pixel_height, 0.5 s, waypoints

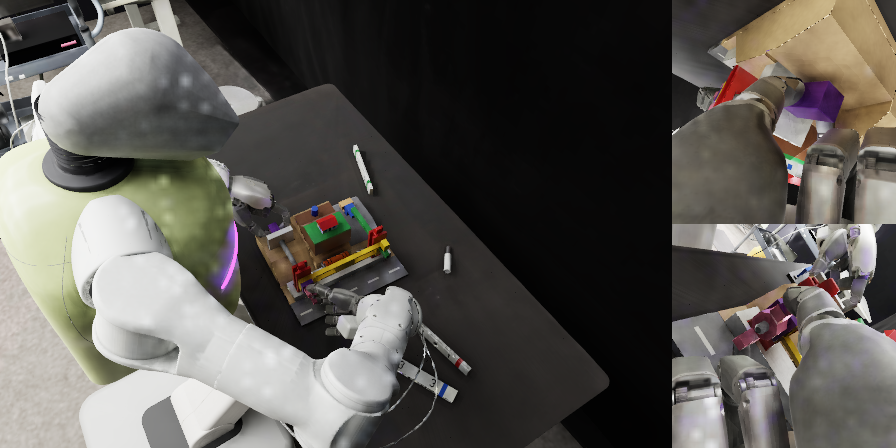R -50 954 519, -95 11 29, -13 -99 -6, 48, tips -46 -64 203, -43 -121 201, -20 -74 103, 1 -77 96, 20 -84 87. L -147 953 698, 38 86 -34, 80 -12 58, 19, tips -43 79 197, -42 108 198, -20 74 102, 0 76 96, 18 82 86. Camera 1023, 0 80 60, 100 0 0

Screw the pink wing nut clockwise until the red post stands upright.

R313297070500499500505t499501500i500500500 L275232070500500500481t500499500i500500500
